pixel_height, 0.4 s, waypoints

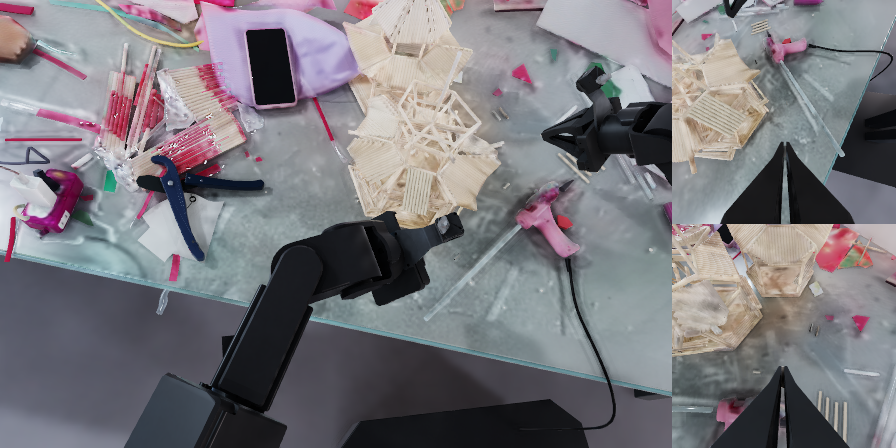R 377 595 450, -52 71 48, 66 -2 75, 3. L 139 586 233, 61 73 32, 34 14 -93, 3. Camera 699, 5 90 43, 100 -5 0

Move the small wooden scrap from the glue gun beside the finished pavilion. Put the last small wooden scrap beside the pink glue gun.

R510107068499537502497 L509295094489504496497
